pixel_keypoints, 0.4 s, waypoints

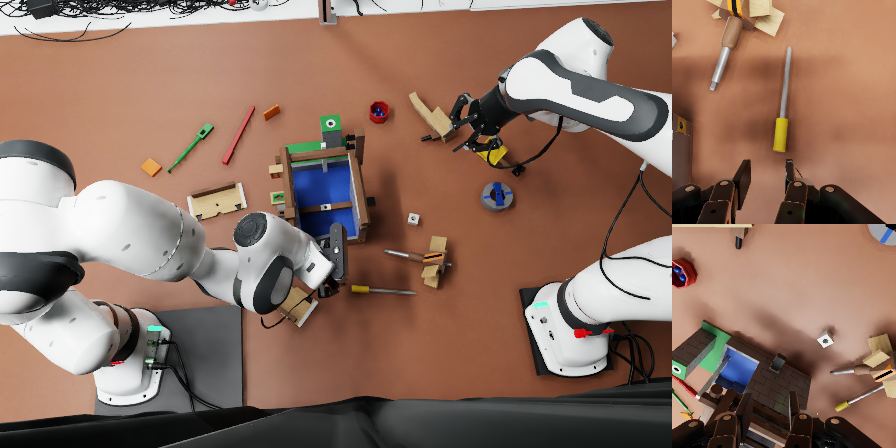R 263 -186 1026, -48 37 79, 55 83 -6, 35. L 10 126 1096, 45 33 83, 1 93 -38, 33. Camera 1171, -1 -35 -94

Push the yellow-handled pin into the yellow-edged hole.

R657331500611364499622390500 L486573545509609540511573540
